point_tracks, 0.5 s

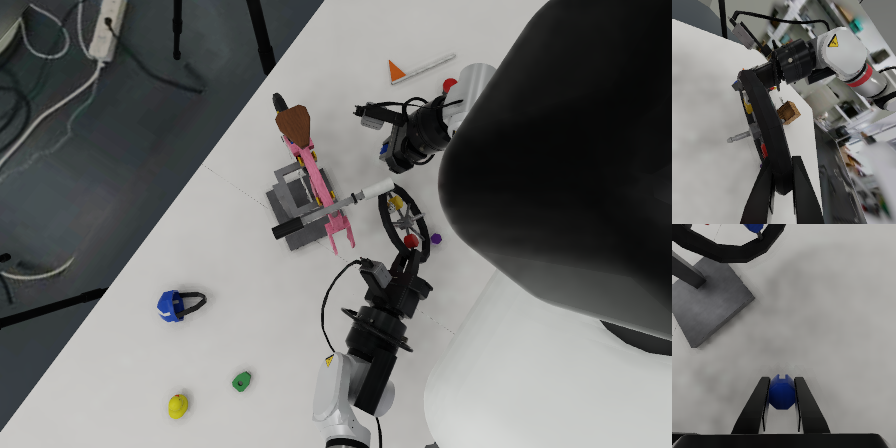R 109 -154 907, -46 17 87, 24 -92 30, 24. L 136 59 795, 36 -90 24, 67 8 -74, 16. Camera 928, 0 -16 -99
0: (424.7, 130.4, 0.803)
1: (386.0, 160.0, 0.901)
2: (390.3, 141.6, 0.914)
10: (388.2, 318.2, 0.767)
11: (418.0, 257.4, 0.782)
12: (402.4, 254.8, 0.809)

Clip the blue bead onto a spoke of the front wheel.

0: (459.7, 138.2, 0.805)
1: (410.2, 162.8, 0.890)
2: (411.5, 154.9, 0.899)
10: (388.2, 318.1, 0.767)
11: (414.5, 256.8, 0.788)
12: (405.8, 255.3, 0.803)
